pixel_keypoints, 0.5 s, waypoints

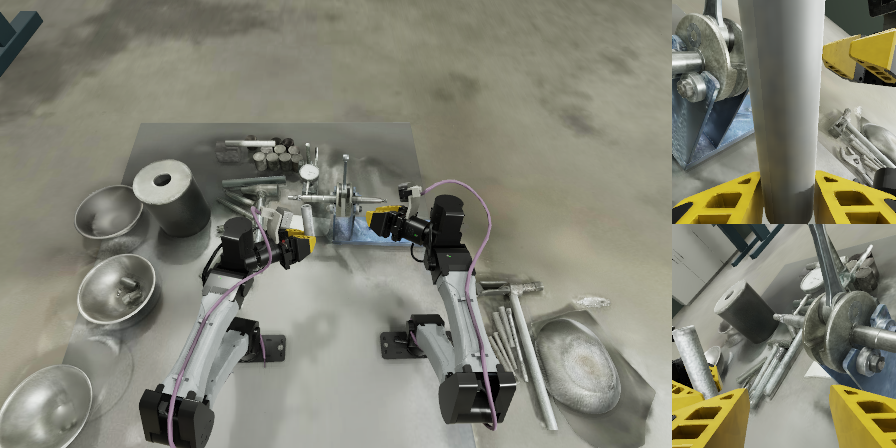R 95 -25 824, -80 -36 48, 57 -21 79, 45. L -67 35 823, 84 -27 46, 53 31 -79, 24. Camera 969, 2 -52 -85

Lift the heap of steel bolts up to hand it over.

R624509546587469604601492583 L388500506423476578418480547
